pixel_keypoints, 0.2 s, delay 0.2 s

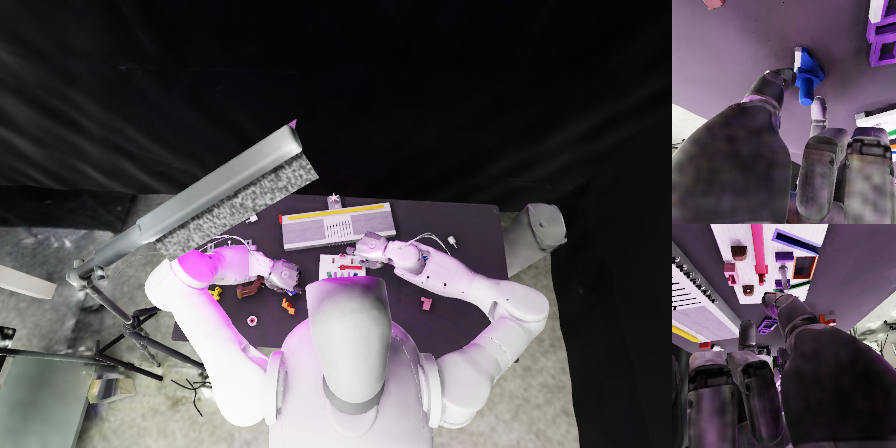R 71 116 1236, -25 28 93, 68 73 -3, 23, tips -43 -79 197, -42 -110 197, -26 -79 97, -5 -80 91, 14 -85 82. L -164 232 1288, 3 42 91, 100 -5 -1, 29, tips -43 83 193, -43 123 194, -22 83 95, -3 85 90, 15 90 78. Camera 1301, -1 -40 -91

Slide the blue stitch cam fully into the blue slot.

R533540500516542500526560500t500499500i500501500 L450584500457597501451598500t505509496i504488496m500500500
